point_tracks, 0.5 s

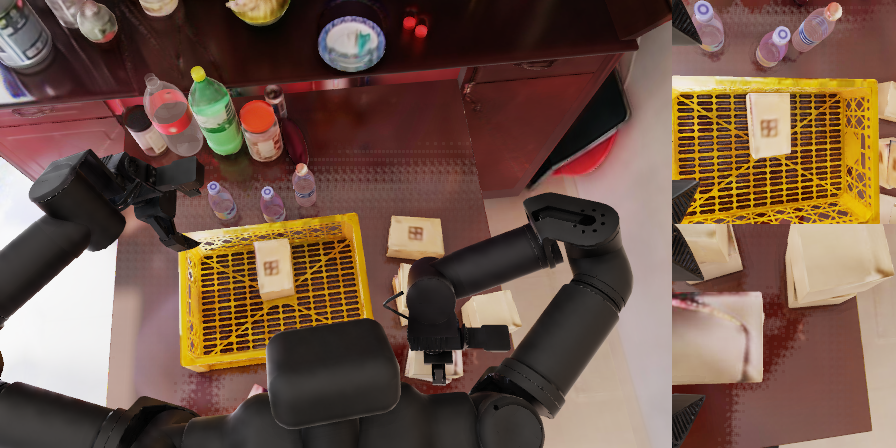R 220 277 1123, 18 36 92, -2 93 -36, 91. L -278 -4 1061, 35 31 88, 9 93 -37, 103. Camera 1313, -2 -37 -93
0: (437.9, 344.1, 1.013)
1: (436.6, 326.4, 1.143)
2: (439.1, 379.1, 1.103)
10: (161.6, 201.3, 0.955)
11: (199.5, 250.6, 1.039)
12: (200.0, 194.8, 1.084)

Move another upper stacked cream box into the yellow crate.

0: (440.7, 344.8, 1.012)
1: (439.1, 327.2, 1.142)
2: (442.5, 380.4, 1.101)
10: (161.5, 201.3, 0.955)
11: (199.4, 250.5, 1.039)
12: (200.0, 194.8, 1.084)
